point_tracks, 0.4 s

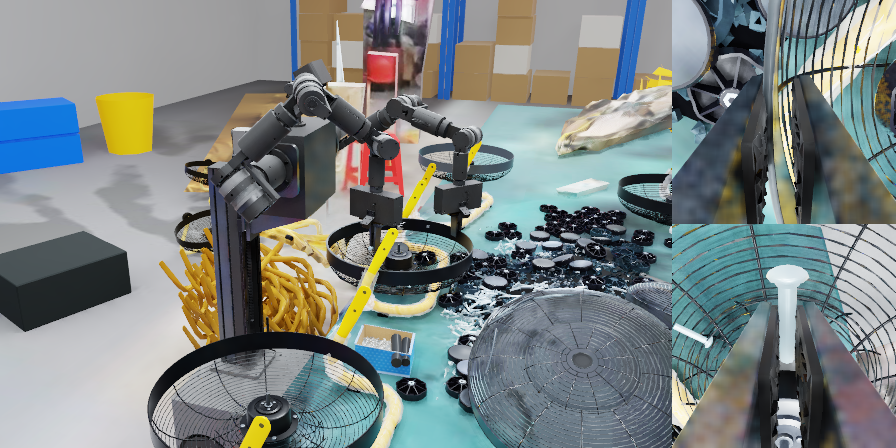R 113 57 1844, 0 94 34, -76 -22 61, 5. L 386 25 2040, 0 94 34, -88 16 -44, 7. Base. Head 0 60. Camera 849, 0 -94 -34
0: (375.8, 204.3, 1.803)
1: (378.3, 244.6, 1.836)
2: (371.5, 242.5, 1.852)
10: (458.2, 196.1, 1.999)
11: (452.6, 232.4, 2.034)
12: (459.2, 231.0, 2.046)
base: (0.000, 0.000, 0.000)
head: (0.000, 1.052)

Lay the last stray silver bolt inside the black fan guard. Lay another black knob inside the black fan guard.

0: (376.3, 206.9, 1.807)
1: (378.1, 246.7, 1.843)
2: (372.6, 245.1, 1.855)
10: (457.3, 196.6, 2.000)
11: (452.1, 232.8, 2.037)
12: (457.4, 231.7, 2.046)
head: (0.000, 1.051)
